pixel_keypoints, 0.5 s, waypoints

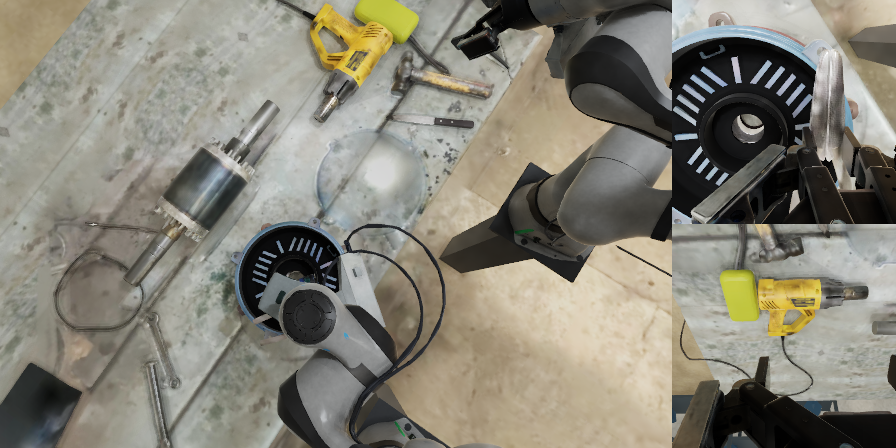R 221 -331 799, -39 -14 91, -57 81 -12, 88. L -31 169 945, 1 15 99, 34 93 -15, 25. Camera 1130, 0 -15 -99

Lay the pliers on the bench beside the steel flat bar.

L399754473413744478410728475
